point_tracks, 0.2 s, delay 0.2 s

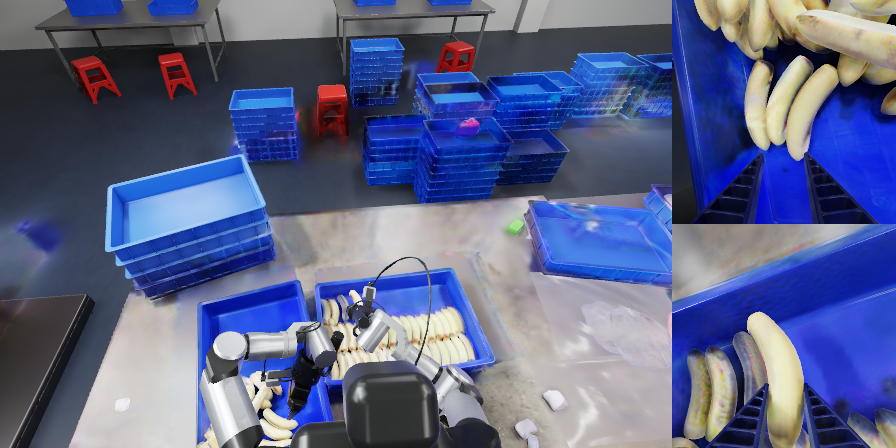R 92 327 1326, -10 -6 99, 97 21 11, 31. L -145 585 1060, -39 87 31, -4 -36 93, 37. Camera 1253, -1 -70 -71
0: (365.5, 318.4, 1.206)
1: (353.3, 306.9, 1.323)
2: (366.0, 309.2, 1.329)
10: (303.3, 384.4, 1.023)
11: (290.1, 404.4, 1.087)
12: (288.5, 420.4, 1.034)

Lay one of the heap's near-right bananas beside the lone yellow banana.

0: (363.3, 318.9, 1.235)
1: (353.4, 307.9, 1.352)
2: (361.8, 309.3, 1.356)
10: (305.0, 390.9, 1.048)
11: (291.9, 410.3, 1.111)
12: (290.5, 426.0, 1.058)
